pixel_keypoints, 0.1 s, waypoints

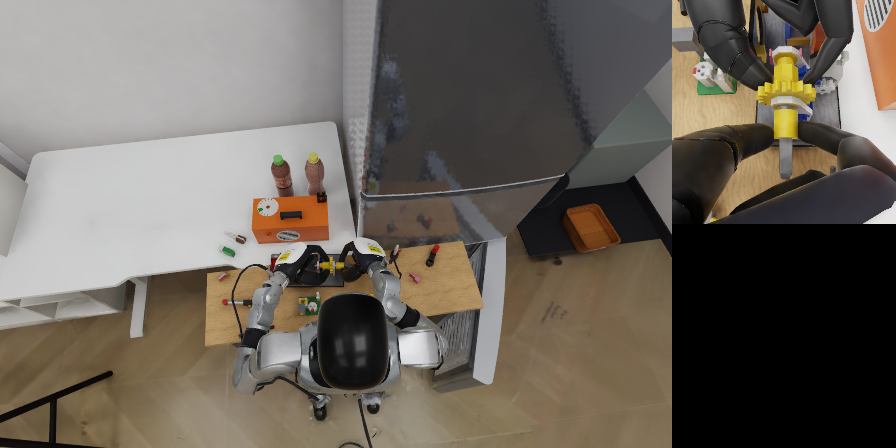R 19 129 1107, -66 38 65, -1 -87 50, 19, tips -19 105 185, -18 138 194, -18 101 111, -38 101 107, -57 105 101. L -28 128 1108, 87 19 46, -2 -91 42, 26, tips 10 101 189, 12 142 194, 12 102 112, 31 108 109, 50 113 101. Camera 1120, -1 -46 -89

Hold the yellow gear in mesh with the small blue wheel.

R532545494505568502505559493t500500500i500499499r500500500 L455553501491550502491575498t500501500i500499499
